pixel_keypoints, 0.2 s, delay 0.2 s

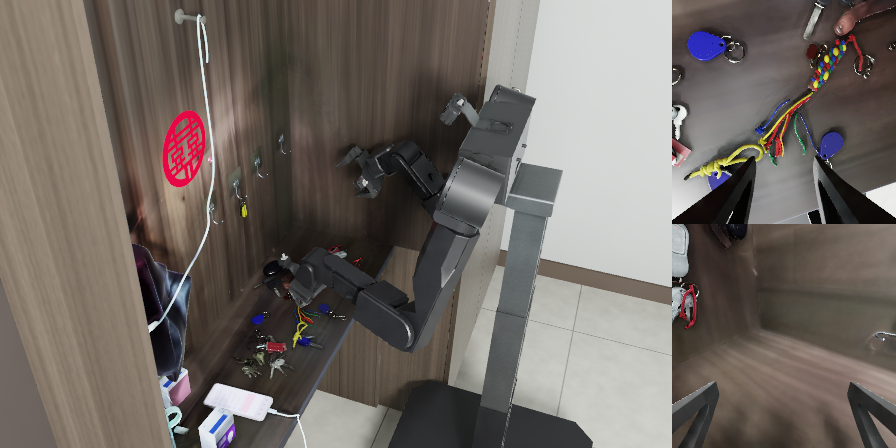R 37 -130 2113, -73 33 60, -56 -78 -26, 99. L -85 204 1955, -19 62 76, 60 -54 59, 45. Camera 1355, 0 -83 -56

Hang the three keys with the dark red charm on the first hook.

R543413500 L463589480461619480451647471
